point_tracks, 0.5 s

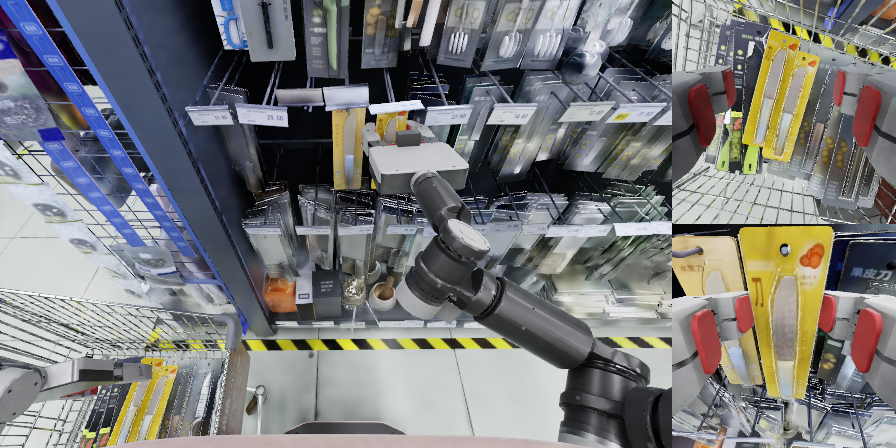R 120 -212 722, -7 -56 83, 100 -5 5, 62. L -528 385 785, -4 44 90, 97 -20 14, 106. Base. Camera 1461, -2 -64 -77
0: (402.3, 149.1, 0.623)
1: (371.3, 130.6, 0.720)
2: (407.2, 129.2, 0.724)
10: (88.6, 381.1, 0.677)
11: (147.7, 374.2, 0.794)
12: (93.1, 388.0, 0.776)
base: (0.000, 0.000, 0.000)

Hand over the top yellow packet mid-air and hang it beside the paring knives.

0: (401.5, 148.3, 0.628)
1: (370.5, 130.5, 0.725)
2: (405.9, 129.0, 0.730)
10: (88.6, 381.2, 0.677)
11: (147.6, 374.3, 0.794)
12: (93.0, 388.1, 0.776)
